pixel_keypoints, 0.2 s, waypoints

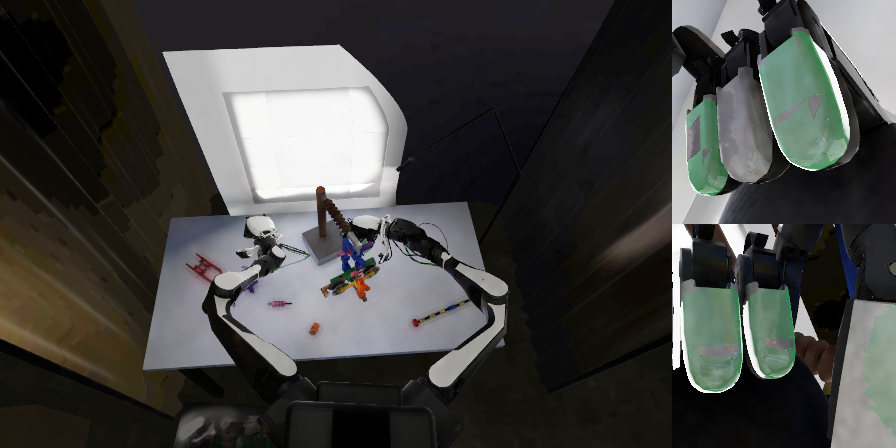R 40 87 1301, -85 51 -13, 49 68 -54, 13, tips 45 96 71, 49 57 76, 24 79 11, 36 79 -5, 51 78 -21. L -288 59 1461, -5 27 96, -39 -89 23, 26, tips 21 -101 67, 22 -47 70, 16 -78 7, 32 -76 -5, 50 -74 -17. Camera 1306, 0 -56 -83

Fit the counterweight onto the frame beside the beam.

R542509499510534496513540502t500500500i500500500 L419511498423518497425527500t500500500
